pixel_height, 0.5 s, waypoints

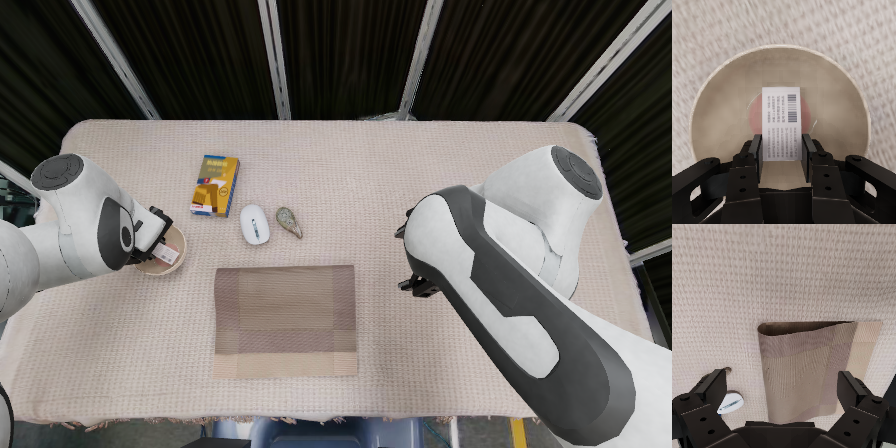R 131 631 192, -37 93 -1, 0 -1 -100, 85. L -383 796 268, -1 100 0, -43 -1 -90, 28. Camera 842, 2 93 38, 100 -2 0

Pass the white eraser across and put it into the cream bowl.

R402260212500500500500 L154246047500500500472
